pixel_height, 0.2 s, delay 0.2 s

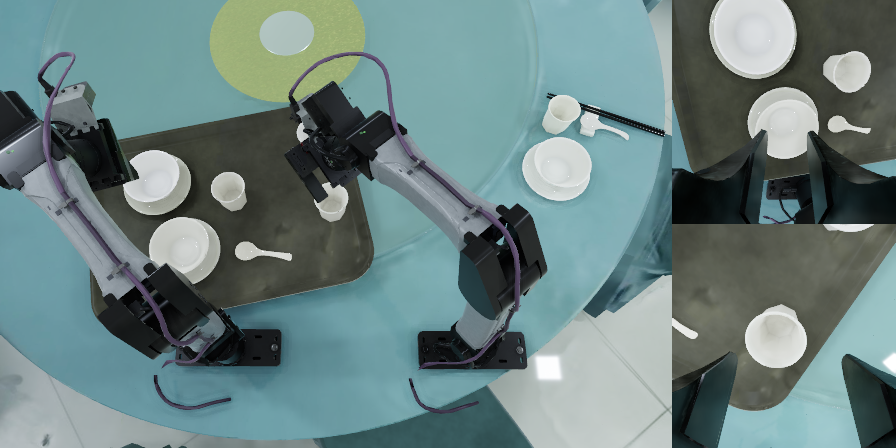R -28 873 418, -33 88 33, 77 5 64, 87. L -375 773 378, 9 84 54, 97 -20 15, 32. Camera 1003, -3 94 35, 100 3 0

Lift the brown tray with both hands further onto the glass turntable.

R349163144492523535501 L098185192514499481501
